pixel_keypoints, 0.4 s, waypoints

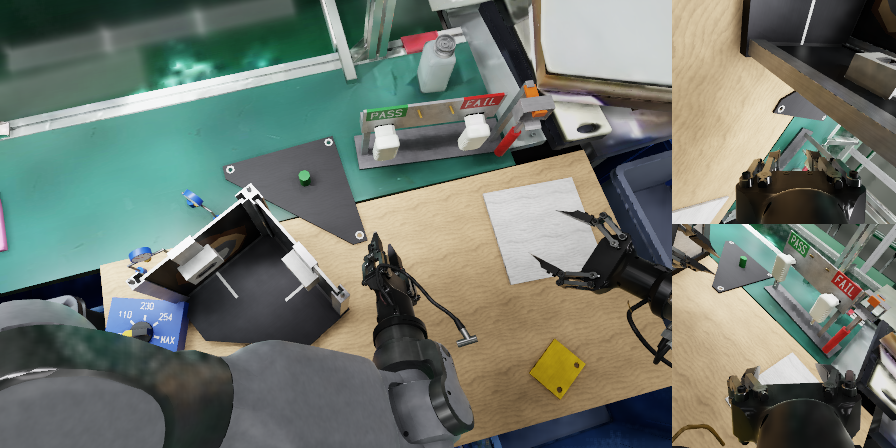R 336 16 683, -48 -39 78, 47 -87 -14, 77. L 76 31 693, -3 -62 79, -68 -56 -47, 36. Camera 768, 0 -29 -96

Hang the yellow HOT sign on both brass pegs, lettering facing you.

R801604465715620486724525489 L557612500535513498558543501
